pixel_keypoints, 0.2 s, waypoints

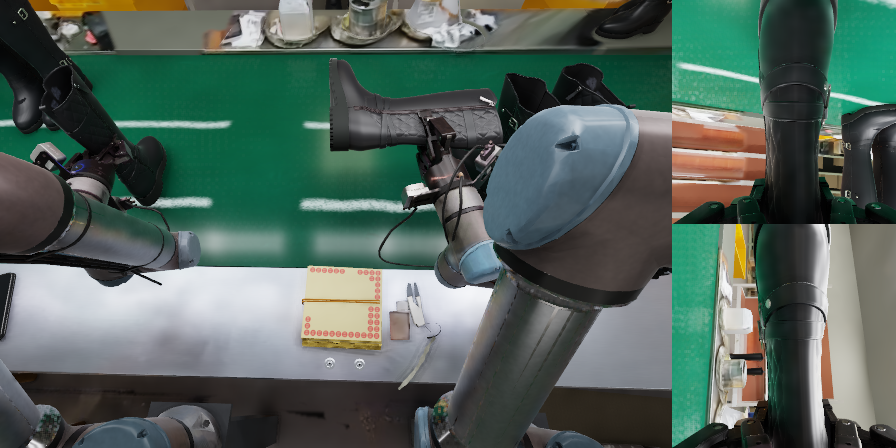R 171 -199 665, -22 -88 42, 1 -43 -90, 45. L -529 -187 773, -23 -71 67, -96 28 -4, 45. Camera 780, -2 -48 -88

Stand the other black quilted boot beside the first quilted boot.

R607425500584358474587344528 L262438513271392514281388511
